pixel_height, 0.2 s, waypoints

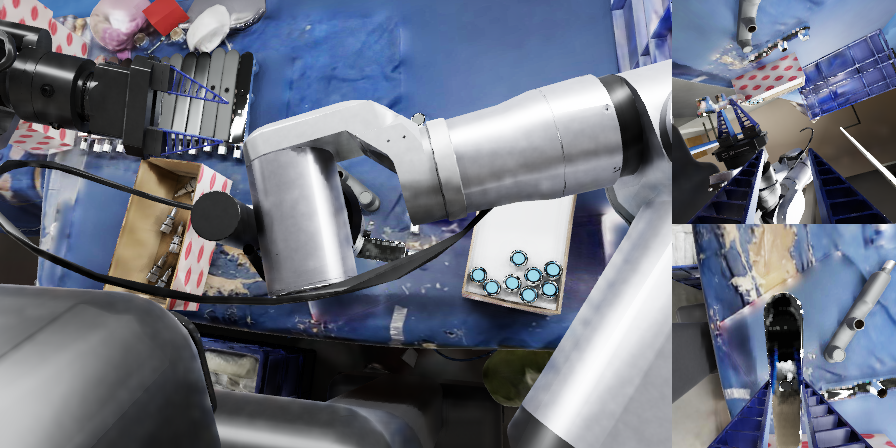R -173 586 113, -25 96 9, 18 -4 98, 29. L -297 474 255, 88 45 -12, 30 -35 89, 47. Camera 707, -28 93 22, 96 29 0

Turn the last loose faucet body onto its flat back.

R311193189516498533471 L219122233500501500501
